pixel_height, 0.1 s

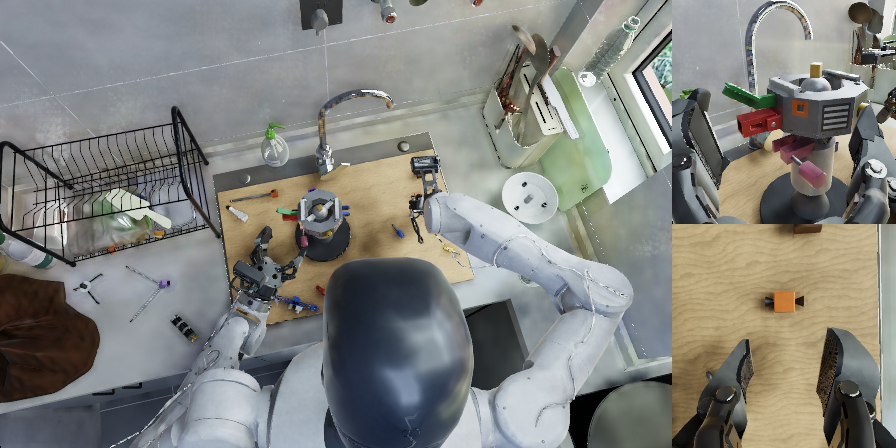R 218 1166 463, -6 87 49, 100 2 9, 47. L -124 1030 318, 45 -35 82, 88 0 -48, 88. Camera 1243, -1 95 32, 100 1 0

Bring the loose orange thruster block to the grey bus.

R424200075500500500501 L287238213500500500499
